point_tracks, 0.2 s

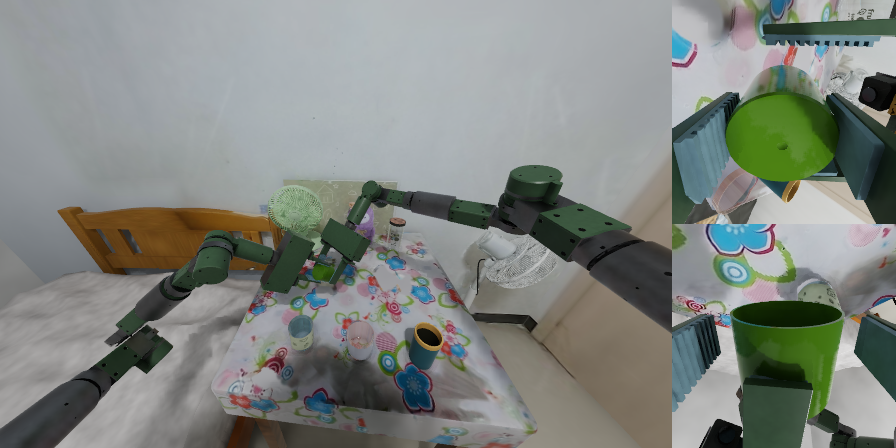R -31 145 571, -48 88 3, 59 34 -73, 81. L -47 143 564, 70 38 61, 48 -87 -2, 49. Base. Camera 548, 0 -88 -47
0: (344.6, 237.1, 0.567)
1: (317.3, 263.4, 0.608)
2: (335.4, 281.1, 0.534)
10: (286.0, 261.4, 0.491)
11: (326.1, 261.6, 0.563)
12: (314.9, 281.7, 0.564)
base: (0.000, 0.000, 0.000)

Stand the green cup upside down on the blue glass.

0: (344.6, 237.1, 0.567)
1: (316.9, 263.0, 0.610)
2: (336.0, 281.6, 0.532)
10: (285.9, 261.4, 0.491)
11: (324.6, 264.3, 0.563)
12: (316.4, 279.0, 0.564)
